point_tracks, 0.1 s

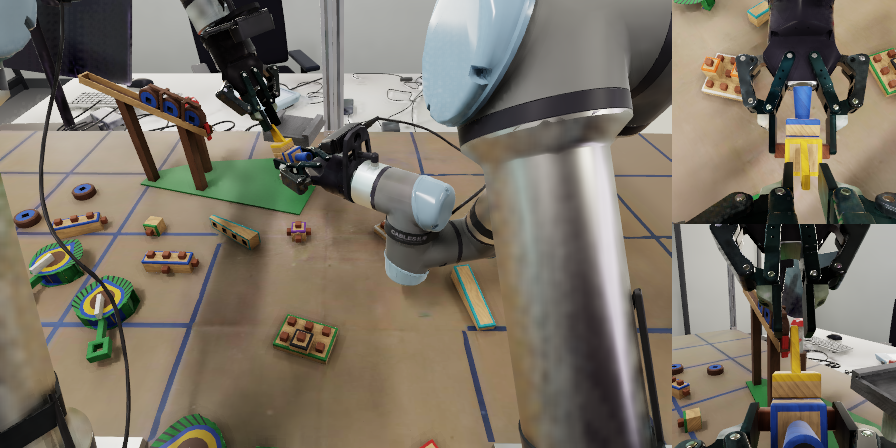R -90 -127 722, -78 -33 53, 62 -55 56, 53. L -122 -188 698, 43 83 36, -61 56 -56, 20. Camera 587, -1 -75 -67
0: (337.8, 173.6, 0.658)
1: (275.1, 166.3, 0.702)
2: (301.6, 149.0, 0.743)
10: (235.9, 57.9, 0.654)
11: (262.2, 126.6, 0.687)
12: (277.4, 117.8, 0.709)

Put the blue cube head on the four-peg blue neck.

0: (337.8, 173.6, 0.658)
1: (282.5, 161.4, 0.713)
2: (294.8, 153.4, 0.732)
10: (234.0, 54.9, 0.653)
11: (260.5, 123.9, 0.685)
12: (275.8, 115.2, 0.708)
